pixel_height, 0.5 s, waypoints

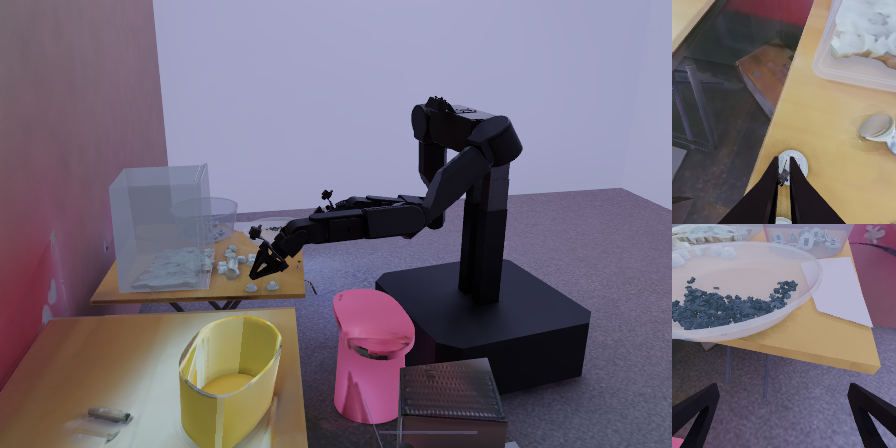R -80 771 2080, -88 37 -30, -32 0 95, 99. L -228 726 1576, -71 65 -26, -35 0 94, 8. Camera 772, 0 34 94, 100 0 0

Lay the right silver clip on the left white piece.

R314227001500500500499 L251279032501500498495
